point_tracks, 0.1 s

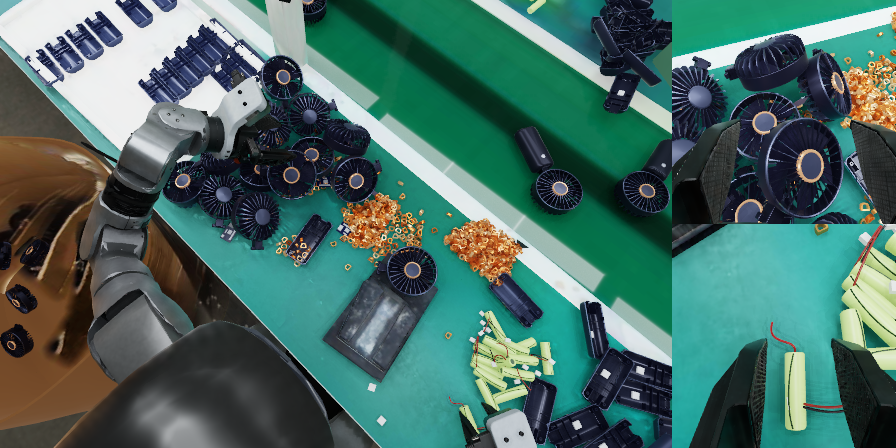R 205 282 594, -23 -36 90, 95 -30 12, 33. L -80 -131 620, 75 -7 66, 40 84 -36, 59. Camera 708, 0 -33 -95
0: (527.7, 492.2, 0.486)
1: (458.2, 420.5, 0.591)
2: (490.2, 407.8, 0.597)
10: (210.2, 133.2, 0.541)
11: (293.4, 159.2, 0.606)
12: (275.3, 120.1, 0.634)

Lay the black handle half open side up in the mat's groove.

0: (531.2, 500.2, 0.484)
1: (461.3, 427.4, 0.591)
2: (493.0, 415.0, 0.597)
10: (210.1, 133.3, 0.541)
11: (293.1, 158.9, 0.606)
12: (275.3, 120.3, 0.634)
